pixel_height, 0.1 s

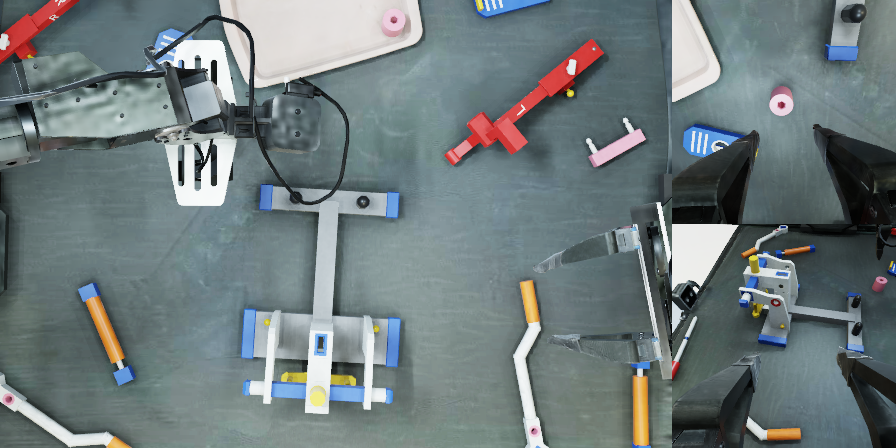R 212 687 -50, -91 39 -16, -17 1 99, 58. L -117 780 120, 5 100 3, 0 3 -100, 42. Camera 871, 2 100 3, 100 -2 0

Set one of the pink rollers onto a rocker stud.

R554303184500500500501 L214133078497500506499
